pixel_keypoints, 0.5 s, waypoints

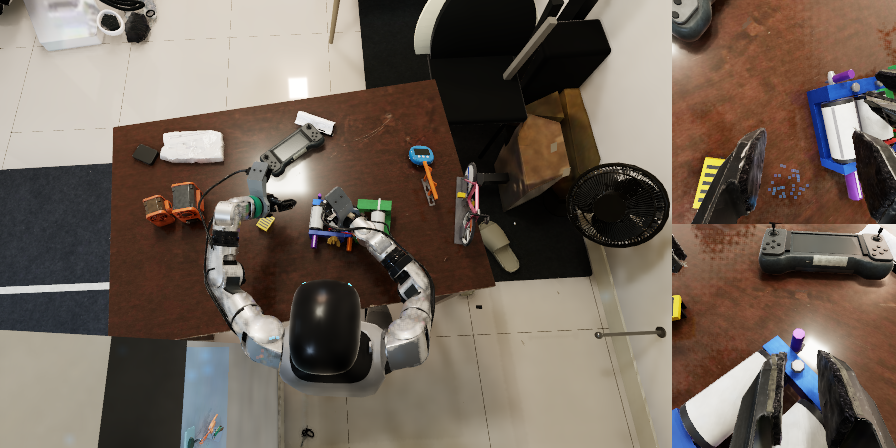R -24 -64 1067, -61 -52 60, 75 -62 23, 20. L -144 -63 1035, 56 -17 81, 82 23 -52, 62. Camera 1078, -1 -31 -95

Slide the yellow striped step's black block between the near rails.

R543507490505485478516467480 L415463486453477503435457490
